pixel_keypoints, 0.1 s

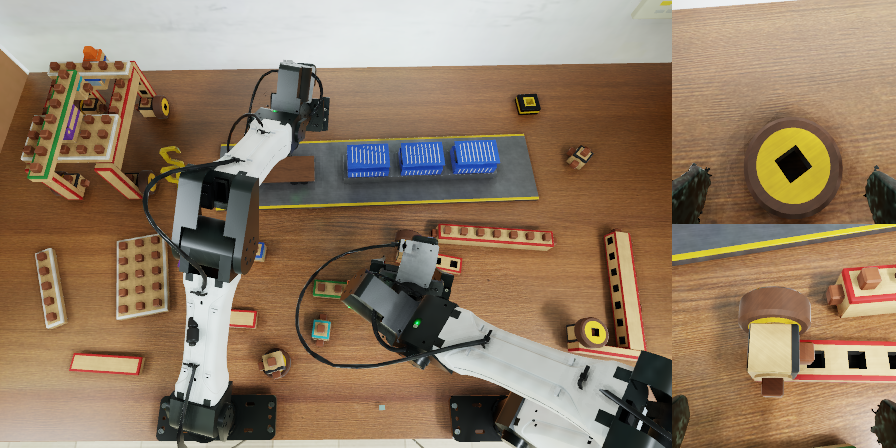R 132 80 727, 19 -39 90, 98 18 -12, 89. L -70 -259 900, 9 -41 91, 99 10 -5, 75. Camera 785, -1 -36 -93

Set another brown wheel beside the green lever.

R571622500542557501605575500 L460341520490333518452326518
